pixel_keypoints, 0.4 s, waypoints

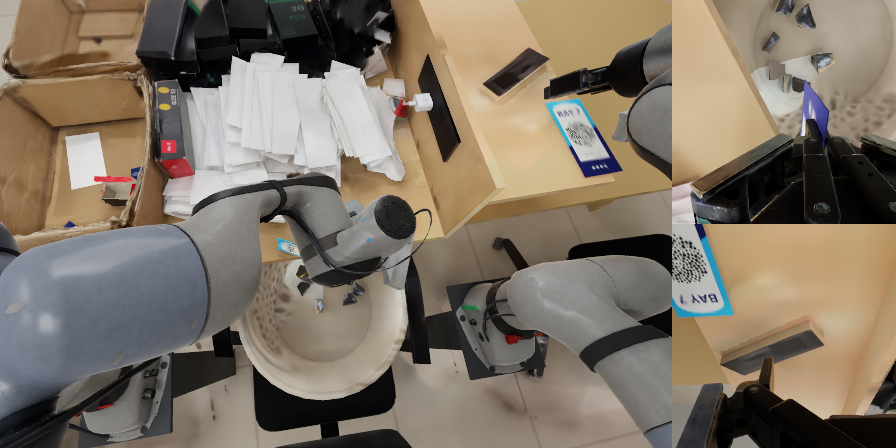R 427 -243 595, -10 -16 98, -99 13 -8, 88. L 20 93 784, -19 30 93, -25 91 -34, 2. Camera 852, 5 -34 -94

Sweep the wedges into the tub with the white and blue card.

L511565417502587429504578427
